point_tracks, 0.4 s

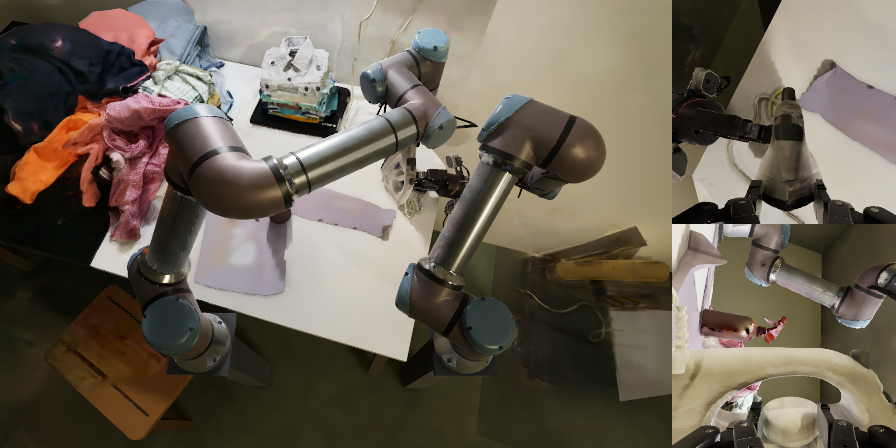R 218 -138 1142, -95 -13 -29, 32 -29 -90, 46. L 199 -223 1046, 1 47 88, -99 14 -6, 43. Camera 1053, -2 -47 -88
0: (443.5, 184.6, 1.177)
1: (403.6, 182.2, 1.172)
2: (414.3, 173.5, 1.113)
10: (415.8, 111.1, 0.940)
11: (397.0, 144.3, 1.045)
12: (419.6, 141.5, 1.048)

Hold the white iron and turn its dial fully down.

0: (446.4, 183.7, 1.176)
1: (405.1, 182.9, 1.181)
2: (417.8, 172.0, 1.107)
10: (416.5, 109.2, 0.936)
11: (393.5, 143.3, 1.039)
12: (424.3, 139.4, 1.044)
